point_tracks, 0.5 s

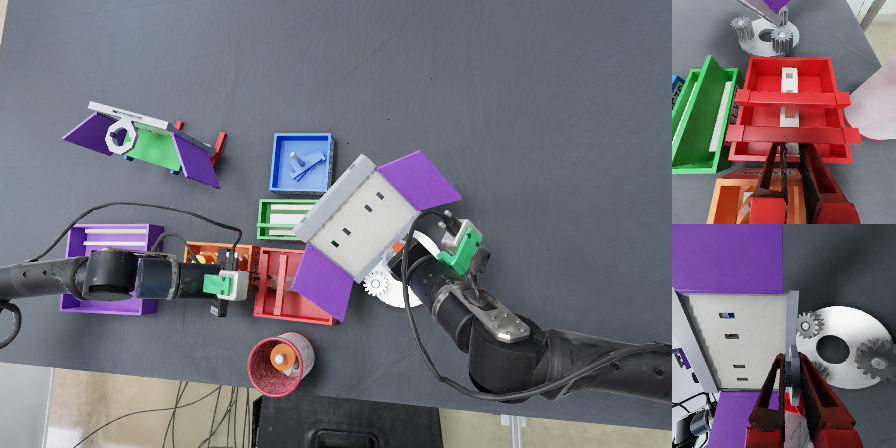R 99 44 563, -26 -38 89, 68 58 44, 11. L -126 103 657, 84 12 53, -8 99 -11, 13. Camera 676, -19 -13 -97
0: (442.9, 297.5, 0.456)
1: (395.7, 247.8, 0.556)
2: (408.1, 259.1, 0.570)
10: (192.6, 279.5, 0.593)
11: (263.0, 292.0, 0.655)
12: (264.9, 273.2, 0.658)

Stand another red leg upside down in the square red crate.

0: (427.8, 258.6, 0.434)
1: (384.7, 233.6, 0.546)
2: (390.8, 244.9, 0.551)
10: (182.4, 278.7, 0.587)
11: (253.7, 296.0, 0.649)
12: (256.6, 268.4, 0.654)
